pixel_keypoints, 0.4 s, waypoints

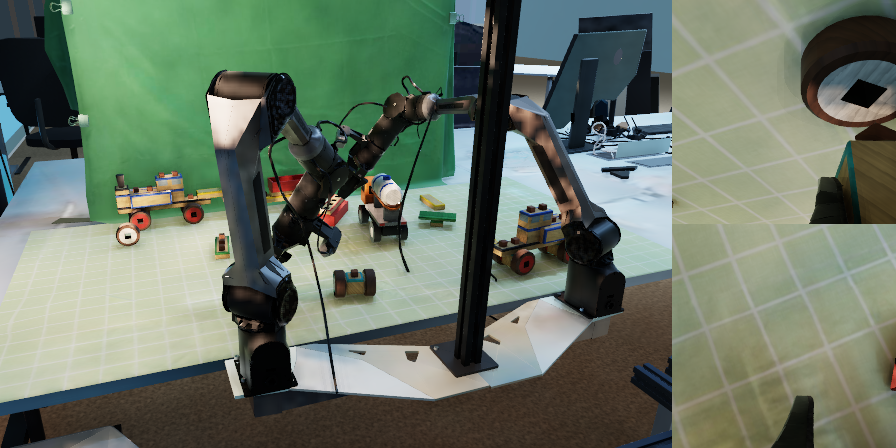R 20 -91 1289, -56 74 36, 3 -41 91, 72. L -122 74 1007, -49 77 40, -16 37 -91, 43. Camera 499, 0 -93 -36

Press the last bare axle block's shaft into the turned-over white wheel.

R538383500508452503509434498 L448476480414564481421545472
